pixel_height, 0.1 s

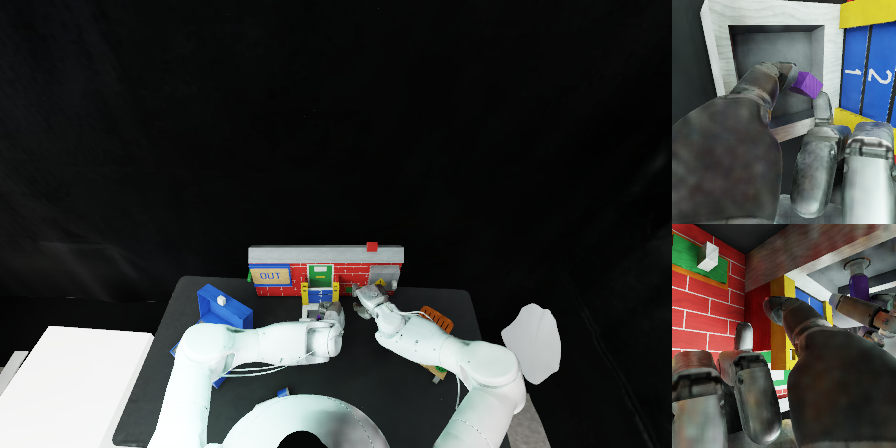R 99 1045 618, -26 87 43, -6 43 -90, 20, tips -50 -77 197, -47 -104 196, -26 -72 102, -8 -80 92, 10 -88 83. L -23 1082 567, -52 67 53, 66 -8 75, 25, tips -44 80 192, -43 112 192, -23 77 100, -6 82 91, 13 89 80. Camera 1183, 2 73 68, 100 -3 0

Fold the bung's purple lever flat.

R356299138500500500502t500499500i500501500 L321317101500500500502t500501500i500500500r500500500
